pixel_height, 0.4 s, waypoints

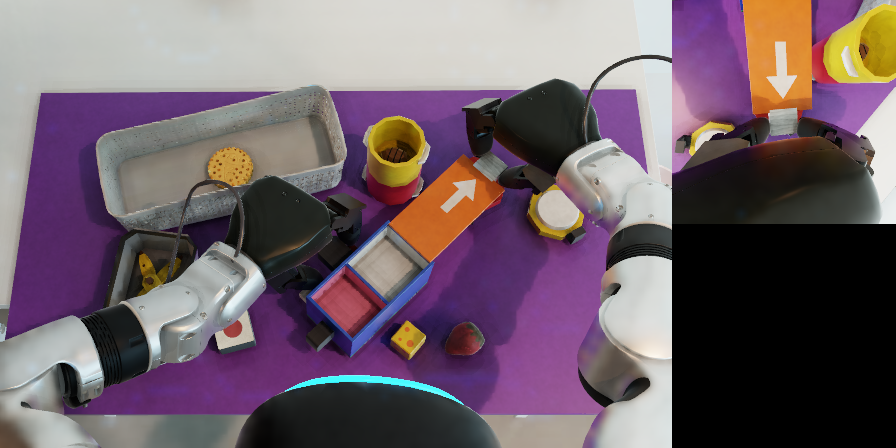R 150 789 381, -34 94 -1, -65 -23 73, 25, tips -30 68 135, -29 100 127, -56 41 57. L -16 806 286, 38 92 2, 64 -28 71, 37, tips 3 61 132, 6 106 136, 44 42 57. Camera 855, -1 93 37, 100 1 0

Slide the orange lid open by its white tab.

R494162066500501499475t500500500i500500500 L324234113501500499523t501498500i500503500m500500500
